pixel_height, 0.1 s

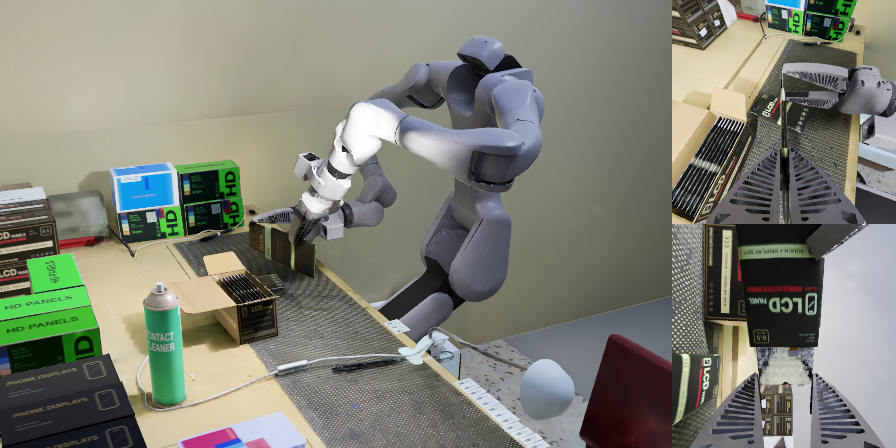R -195 681 1792, -84 -1 -55, 1 -100 0, 68. L -94 647 1675, -41 82 41, 71 0 71, 8. Camera 829, 0 34 94, 100 0 0

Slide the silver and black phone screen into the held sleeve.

R267239144500500499497 L296238182500500500494
